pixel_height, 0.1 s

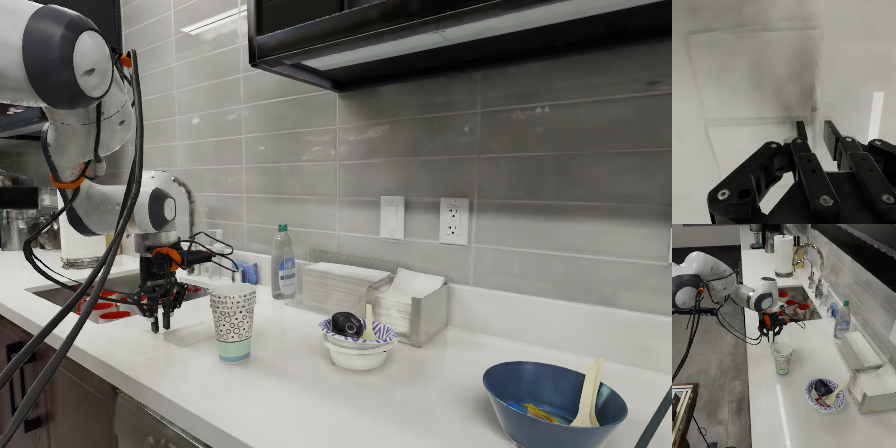R -399 324 870, 0 100 0, -61 0 -79, 24. Camera 353, 0 11 99, 100 0 0

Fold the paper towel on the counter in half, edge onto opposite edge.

R161325029500500500501
